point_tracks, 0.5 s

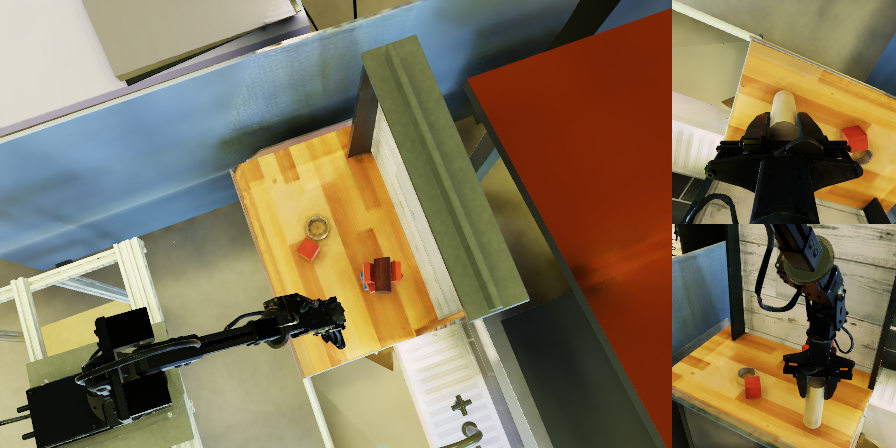R -22 156 963, 1 21 98, -66 -73 16, 28. Camera 1069, -1 -21 -98
0: (319.1, 319.5, 0.846)
1: (332.0, 336.0, 0.959)
2: (311.4, 312.5, 0.967)

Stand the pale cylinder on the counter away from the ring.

0: (319.1, 331.3, 0.859)
1: (328.4, 344.1, 0.973)
2: (312.7, 325.4, 0.979)
